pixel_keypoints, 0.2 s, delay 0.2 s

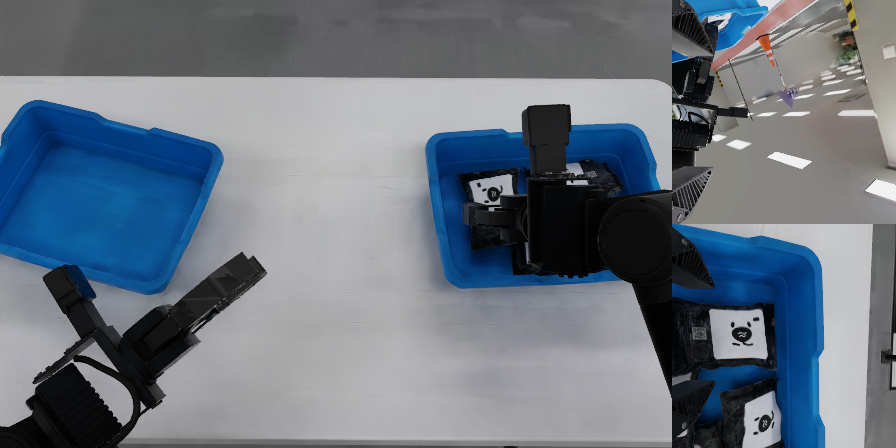R 231 -20 885, -2 -8 100, 100 -4 1, 82. L -78 36 681, 77 -63 6, 2 -8 -100, 96. Camera 845, 0 -46 -89

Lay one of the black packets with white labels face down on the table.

R674475543621476543696465531 L338659500421547503432553497
